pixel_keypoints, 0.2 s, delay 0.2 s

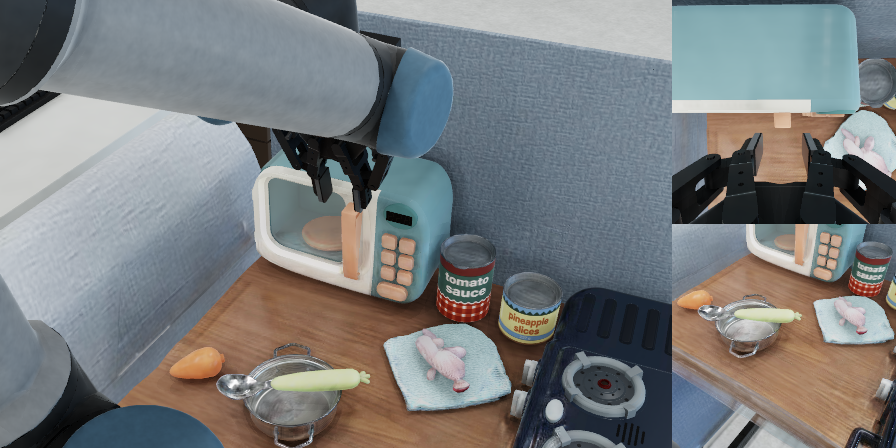R 7 -36 909, 11 68 73, 89 26 -38, 36. Camera 647, 0 -83 -56

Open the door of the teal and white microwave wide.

R494322503485441502528458504
